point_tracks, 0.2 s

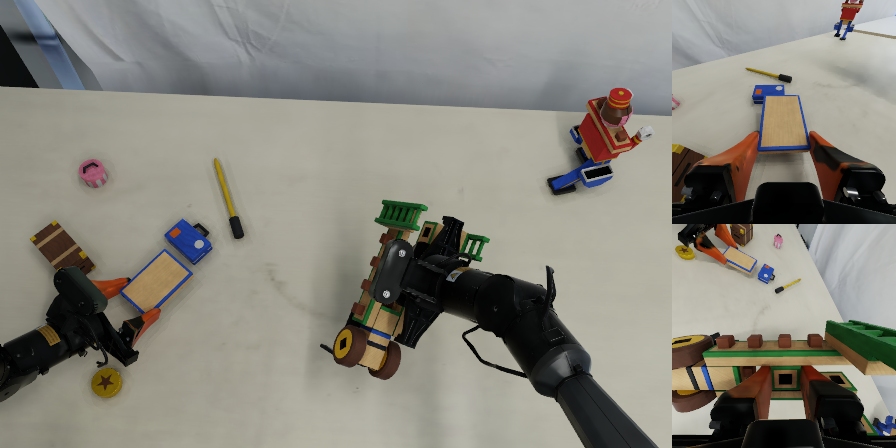R 83 63 869, -43 -9 90, 38 -92 9, 31. L -302 116 1008, 60 -33 73, 72 62 -31, 64. Camera 989, 0 -46 -89
0: (453.6, 288.5, 0.761)
1: (392.0, 290.5, 0.867)
2: (406.5, 254.4, 0.871)
10: (66.0, 336.2, 0.920)
11: (154.5, 318.8, 0.995)
12: (119.8, 282.4, 1.021)

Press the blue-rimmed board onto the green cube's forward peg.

0: (455.0, 292.3, 0.762)
1: (394.7, 284.8, 0.867)
2: (401.9, 271.6, 0.871)
10: (39.5, 344.3, 0.885)
11: (124.1, 316.2, 0.967)
12: (105.9, 297.2, 0.980)
